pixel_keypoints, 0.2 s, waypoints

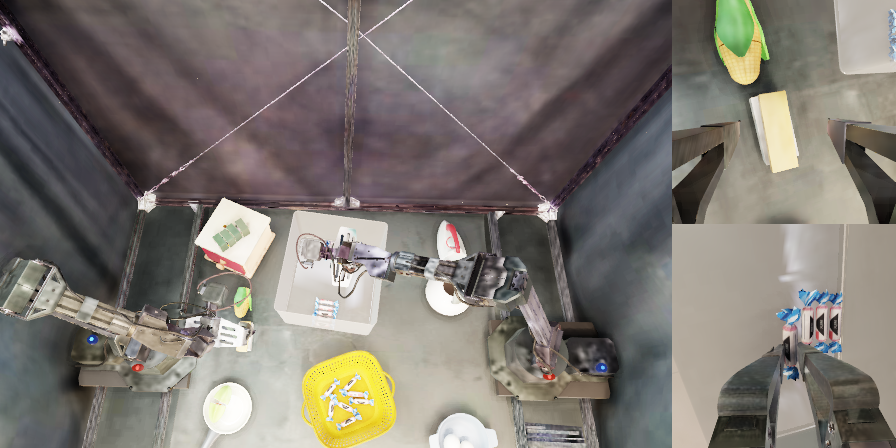R 3 95 1285, -22 12 97, 14 -98 15, 9. L -244 257 1161, 33 6 94, 94 10 -33, 62. Camera 1243, 0 -43 -90

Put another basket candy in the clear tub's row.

R510547511498556511500545509
